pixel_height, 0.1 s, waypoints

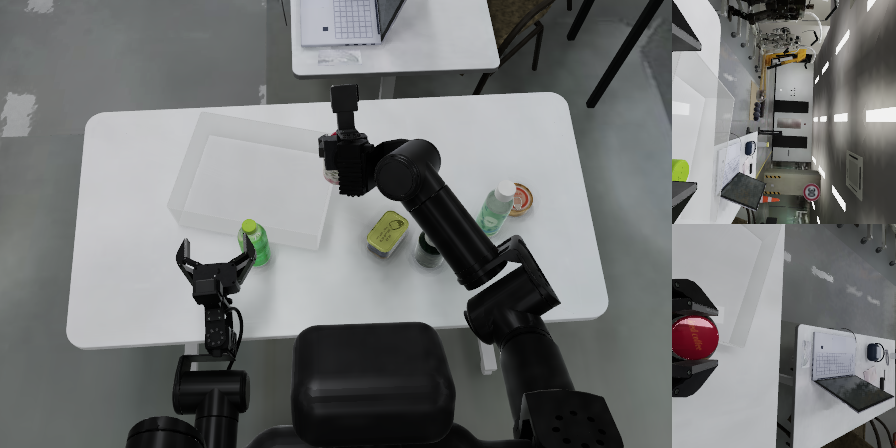R 15 997 664, -10 70 70, 99 2 13, 43. L -224 1065 498, -9 -7 99, 100 -1 9, 107. Camera 1243, 1 90 44, 100 -1 0

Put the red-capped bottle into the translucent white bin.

R319145247501478499483
